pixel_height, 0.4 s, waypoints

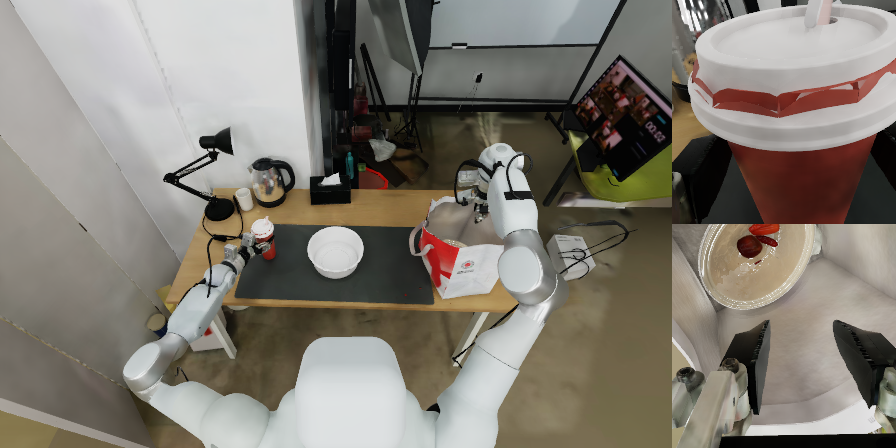R 465 826 762, 17 96 23, 15 -25 96, 38. L -316 1027 866, 37 26 89, 92 1 -39, 74. Camera 1161, -2 75 67, 100 2 0

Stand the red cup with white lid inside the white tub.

R477216337500500500501 L264214258500500500482
